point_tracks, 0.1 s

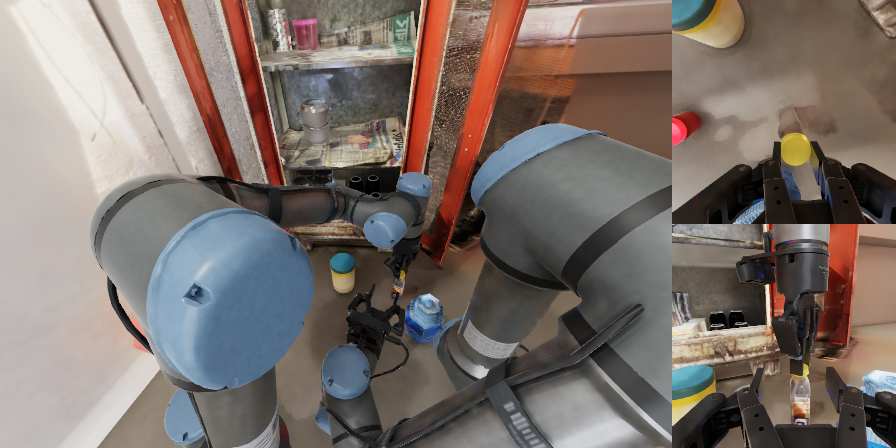R 130 181 670, 43 -58 69, 90 24 -36, 59. L 195 145 765, 6 76 65, 79 -43 44, 29. Camera 744, -6 -76 -65
0: (369.9, 332.2, 0.586)
1: (370.9, 287.6, 0.684)
2: (400.1, 297.7, 0.656)
10: (405.3, 243.6, 0.688)
11: (406.1, 267.8, 0.776)
12: (395.0, 276.2, 0.754)

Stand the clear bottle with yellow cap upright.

0: (369.9, 332.2, 0.587)
1: (370.8, 287.5, 0.684)
2: (400.1, 297.7, 0.655)
10: (405.4, 243.5, 0.688)
11: (408.8, 265.6, 0.781)
12: (392.1, 278.2, 0.749)
